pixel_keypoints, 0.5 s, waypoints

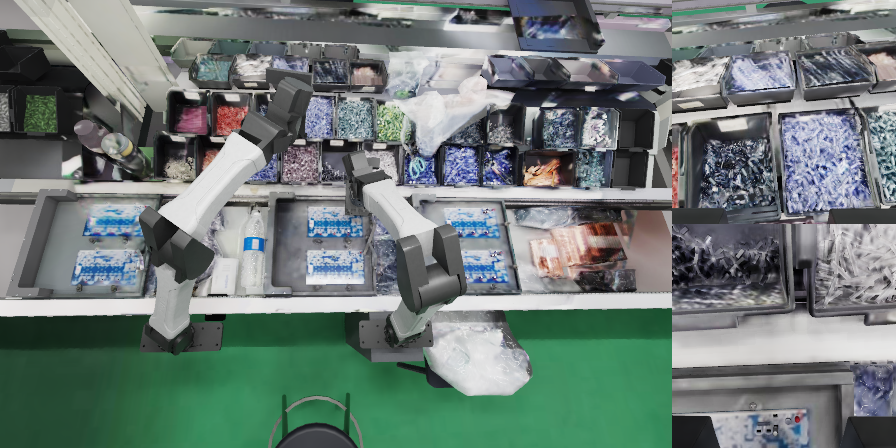R 59 -27 884, -3 4 100, 100 4 3, 24. L -111 -255 764, -1 -59 81, 99 10 8, 15. Camera 956, 6 -31 -95

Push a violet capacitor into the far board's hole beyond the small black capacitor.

R529480437515481445527481447 L468384582476356567463356567
